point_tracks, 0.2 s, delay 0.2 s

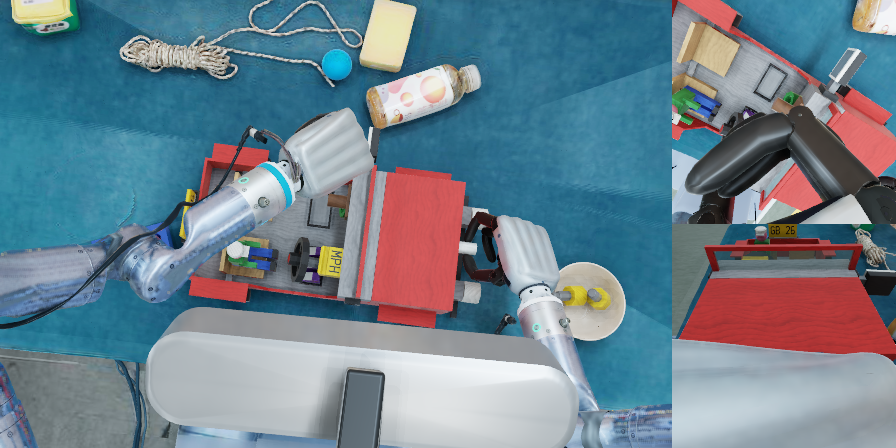R 185 36 1000, -85 -3 52, 14 -97 17, 16, tips -28 100 105, -50 114 131, -53 87 95, -55 85 65, -70 83 53. L -10 -83 917, 1 20 98, 91 -40 7, 27, tips 21 99 116, 44 117 138, 38 76 82, 48 74 63, 62 70 51. Camera 1112, 0 -17 -99
0: (552.1, 254.2, 0.937)
1: (465.1, 261.8, 0.996)
2: (467.9, 237.0, 1.003)
3: (-0.028, 0.100, 0.105)
4: (-0.050, 0.114, 0.131)
5: (-0.053, 0.087, 0.095)
6: (-0.055, 0.085, 0.065)
7: (-0.070, 0.083, 0.053)
10: (325.8, 130.6, 0.800)
11: (344.6, 153.4, 0.919)
12: (311.4, 167.8, 0.916)
13: (0.021, 0.099, 0.116)
14: (0.044, 0.117, 0.138)
15: (0.038, 0.076, 0.082)
16: (0.048, 0.074, 0.063)
17: (0.062, 0.070, 0.051)

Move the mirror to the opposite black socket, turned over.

0: (552.3, 254.0, 0.937)
1: (465.9, 256.1, 0.998)
2: (467.4, 242.3, 1.001)
3: (-0.028, 0.100, 0.106)
4: (-0.050, 0.113, 0.131)
10: (373.5, 138.1, 0.844)
11: (373.0, 147.9, 0.966)
12: (340.5, 154.7, 0.960)
14: (0.044, 0.118, 0.138)
